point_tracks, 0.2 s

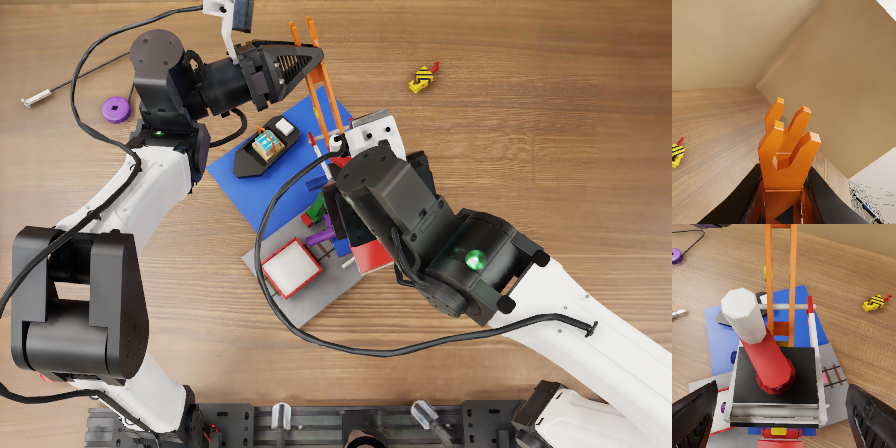R 33 -57 672, -26 -44 86, 93 -36 10, 73. L -32 -213 704, 92 -37 11, 27 43 -86, 17. Camera 890, -1 -31 -95
0: (399.0, 219.7, 0.568)
1: (327.2, 189.9, 0.667)
2: (398.9, 162.9, 0.676)
10: (219.8, 86.9, 0.691)
11: (313.8, 56.8, 0.688)
12: (307.0, 51.8, 0.720)

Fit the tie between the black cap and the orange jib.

0: (399.1, 219.4, 0.568)
1: (327.4, 189.8, 0.667)
2: (398.7, 163.0, 0.676)
10: (219.3, 83.4, 0.696)
11: (312.3, 53.5, 0.695)
12: (306.9, 50.0, 0.722)
